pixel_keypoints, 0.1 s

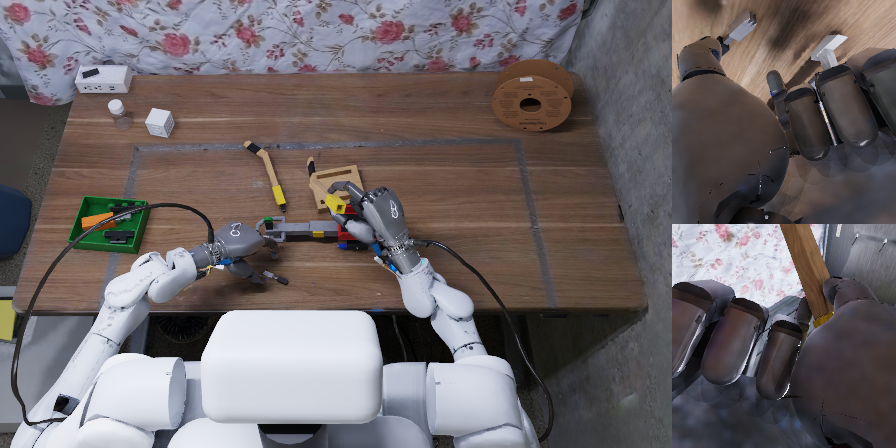R -13 -53 1165, -88 -33 34, -24 93 28, 12, tips -49 -153 231, -48 -175 232, -23 -145 131, -4 -146 130, 13 -153 123. L -163 99 1335, 23 51 83, 36 -84 41, 49, tips -65 143 219, -65 202 219, -29 158 121, -10 158 117, 5 162 110. Camera 1252, 0 -50 -87

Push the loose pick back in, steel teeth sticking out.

R547489500494454501493468498t500500500i500500500l500500500 L407523503434540503420582501t500500500i500500500r500500500
